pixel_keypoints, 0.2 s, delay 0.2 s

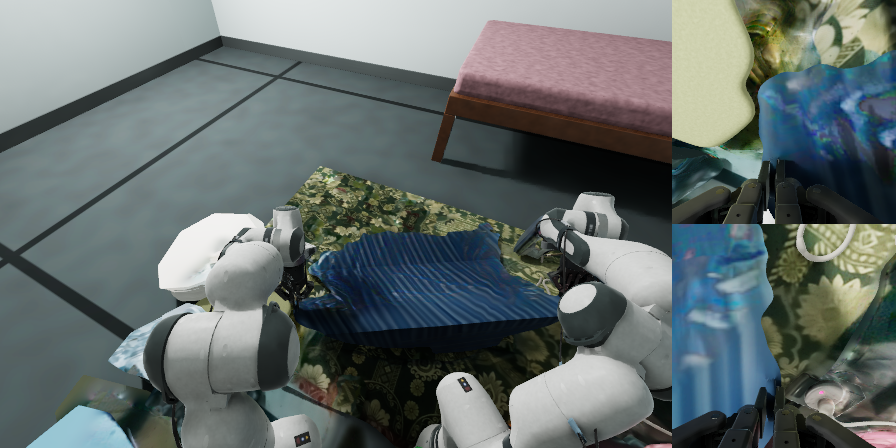R 756 234 993, 5 90 42, 100 -3 -6, 10. L -135 273 1011, 3 91 42, 99 -7 8, 9. Camera 1128, -1 -66 -75

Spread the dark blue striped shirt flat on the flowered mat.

R739566484726613482733613483 L456584482463629481457629482
